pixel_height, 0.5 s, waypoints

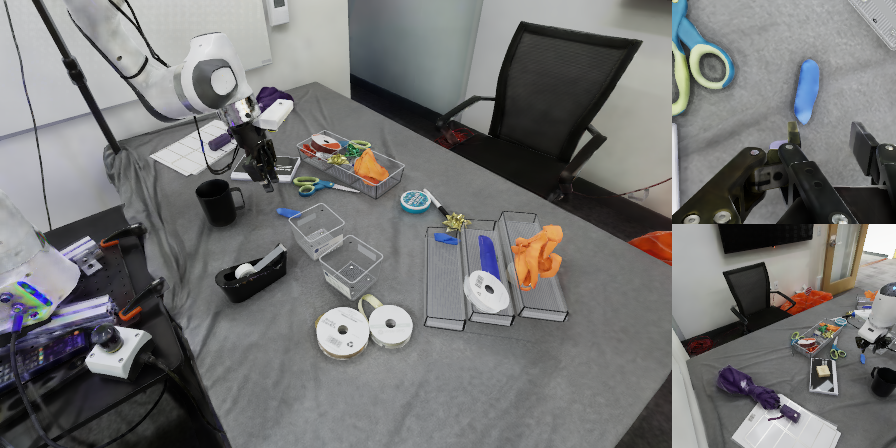R -192 522 733, 23 96 -14, -18 -10 -98, 42. Camera 624, -4 68 74, 100 5 0

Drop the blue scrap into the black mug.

R273188079506515474499
